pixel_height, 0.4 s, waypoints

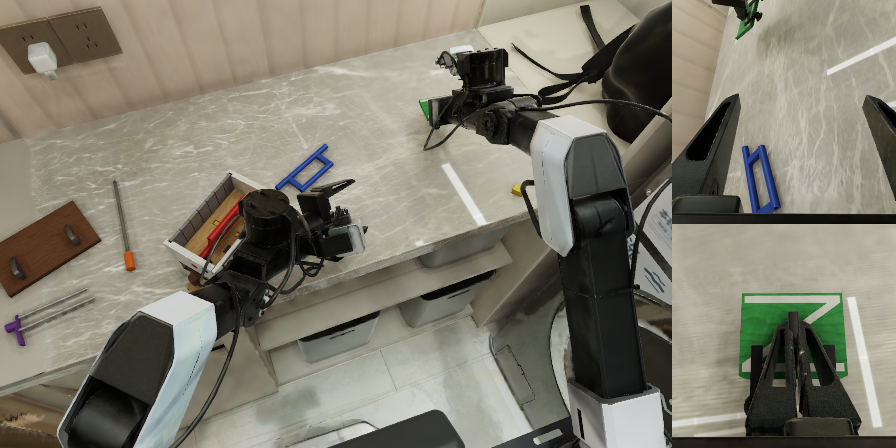R 206 614 643, -18 61 77, 97 0 23, 6. L 27 582 384, 71 27 65, 28 75 -61, 79. Camera 675, 0 85 52, 100 0 0

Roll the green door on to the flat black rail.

R441104065500500500494 L353207093500500500499
